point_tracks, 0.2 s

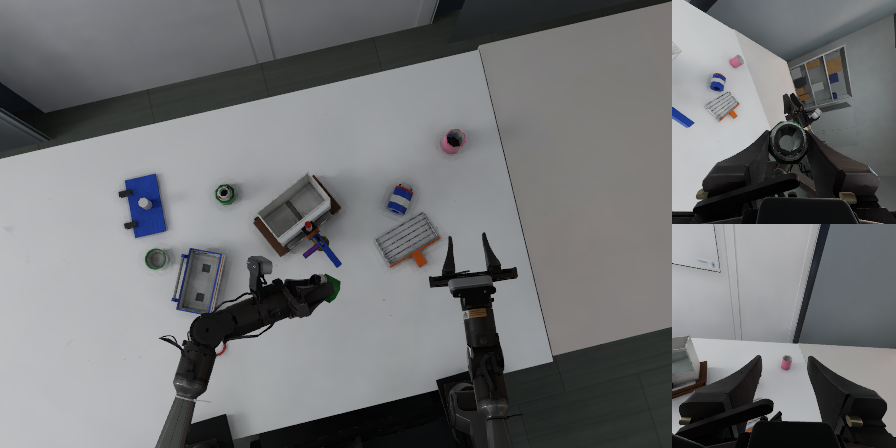R 257 36 1229, -8 -95 29, 98 -12 -13, 60. L -23 114 1150, 89 -32 32, 38 12 -92, 45. Camera 1499, 0 -15 -99
0: (476.5, 303.6, 1.194)
1: (447.2, 245.1, 1.234)
2: (488.5, 240.3, 1.224)
10: (262.4, 310.0, 1.111)
11: (330.1, 290.2, 1.120)
12: (317.4, 282.6, 1.180)

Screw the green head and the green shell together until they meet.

0: (476.5, 303.6, 1.194)
1: (447.1, 245.1, 1.234)
2: (488.5, 240.3, 1.224)
10: (262.0, 306.7, 1.111)
11: (327.7, 288.9, 1.127)
12: (325.0, 286.5, 1.147)
